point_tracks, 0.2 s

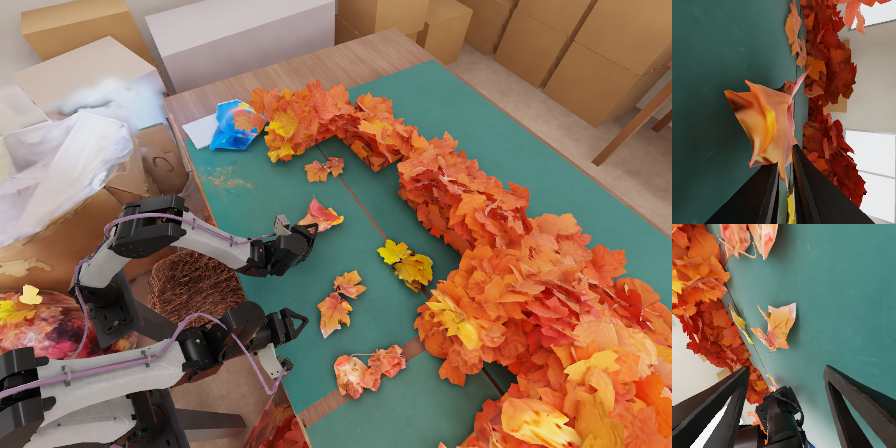R -100 240 735, 64 5 77, -69 48 54, 70. L -64 13 926, 46 -50 73, 28 -70 -66, 11. Camera 838, 0 -54 -84
0: (249.9, 338.1, 0.643)
1: (305.5, 320.1, 0.711)
2: (282.0, 331.9, 0.760)
10: (291.3, 251.4, 0.838)
11: (315.6, 224.8, 0.916)
12: (313.1, 232.1, 0.936)

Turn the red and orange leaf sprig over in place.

0: (249.8, 338.1, 0.644)
1: (305.5, 320.2, 0.711)
2: (282.0, 331.9, 0.760)
10: (290.4, 249.6, 0.831)
11: (314.8, 222.7, 0.908)
12: (312.6, 229.4, 0.927)
